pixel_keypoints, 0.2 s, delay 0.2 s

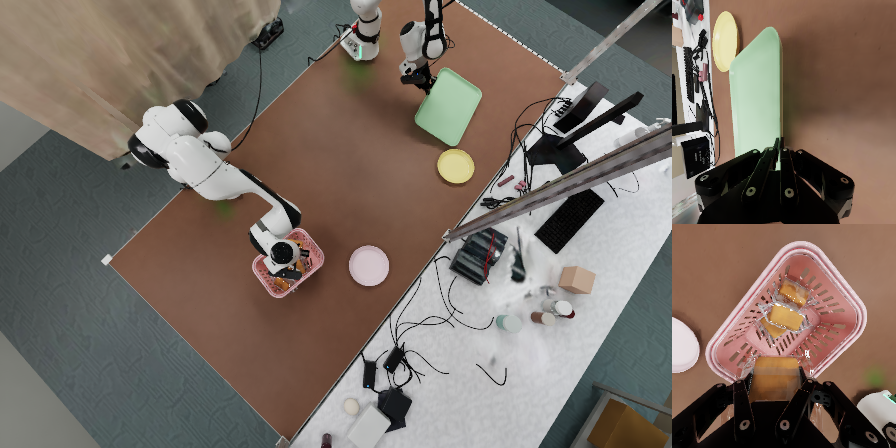R -180 116 1220, -6 10 99, -99 -14 -5, 70. L 477 -684 1494, 48 44 75, -72 -28 63, 5. Camera 1405, 0 -21 -98

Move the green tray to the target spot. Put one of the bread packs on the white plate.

R455542483464542484452540486 L585273496592302491594301497
